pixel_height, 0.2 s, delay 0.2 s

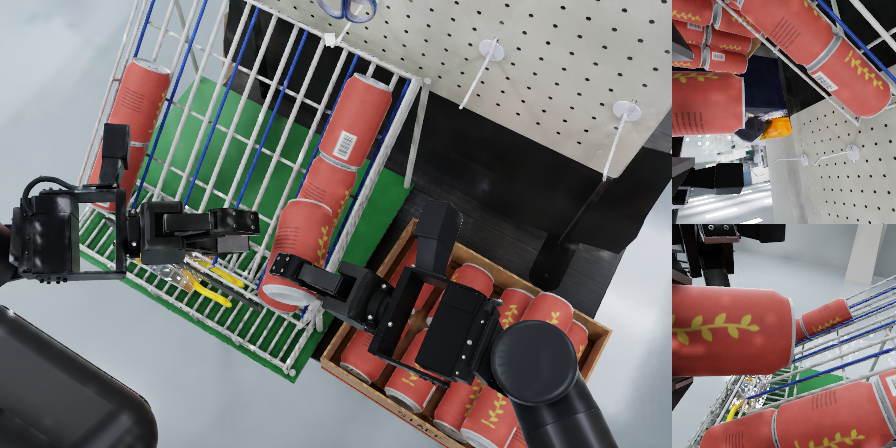R -48 791 288, -77 44 46, 48 88 -4, 64. L -101 766 331, 96 24 13, 25 -96 -13, 71. Camera 1111, 0 91 41, 100 0 0

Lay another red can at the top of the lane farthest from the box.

R295273324501500500460 L249232344500500500499
